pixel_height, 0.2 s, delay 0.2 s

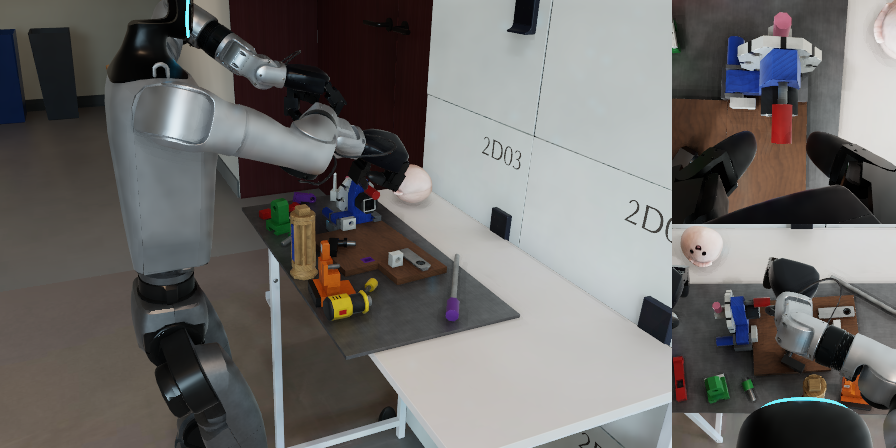R 78 393 1090, -9 89 45, 88 -14 46, 35, tips -16 62 128, -17 106 125, -50 44 58. L -33 314 1206, 17 99 2, 98 -17 12, 35, tips 10 61 124, 12 104 130, 46 41 54. Camera 514, 0 40 92, 100 -1 0

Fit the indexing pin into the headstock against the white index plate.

R380187116497475489483t501506499i501497499m500500500 L318124200500500500505t500501500i500500500
